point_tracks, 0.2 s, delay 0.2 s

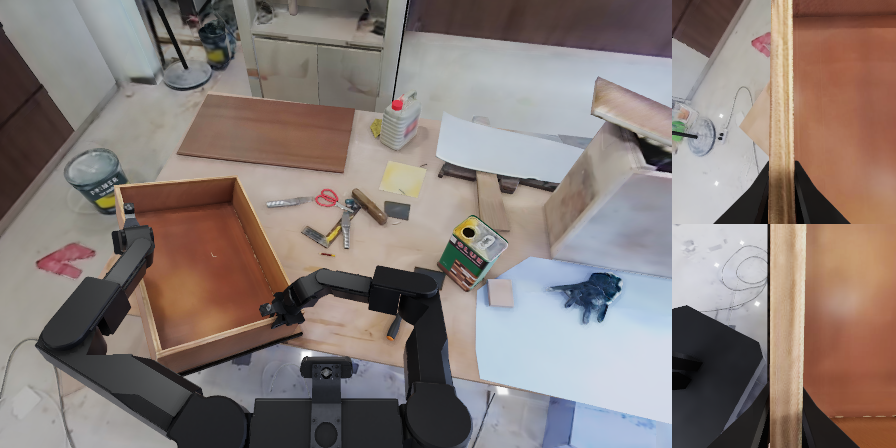R -185 294 1153, -61 64 46, -45 -76 46, 17. L -615 58 1164, -54 14 83, 82 -12 56, 15. Camera 1278, 1 -57 -82
0: (296.4, 300.9, 1.098)
1: (275.8, 328.8, 1.144)
2: (271.1, 317.8, 1.161)
10: (135.1, 239.1, 1.065)
11: (137.1, 242.6, 1.174)
12: (124.1, 244.4, 1.155)

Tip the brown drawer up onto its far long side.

0: (305.3, 293.8, 1.112)
1: (280.1, 320.4, 1.149)
2: (277.6, 314.6, 1.159)
10: (147.7, 216.2, 1.031)
11: (142.8, 219.6, 1.133)
12: (132.6, 220.2, 1.117)
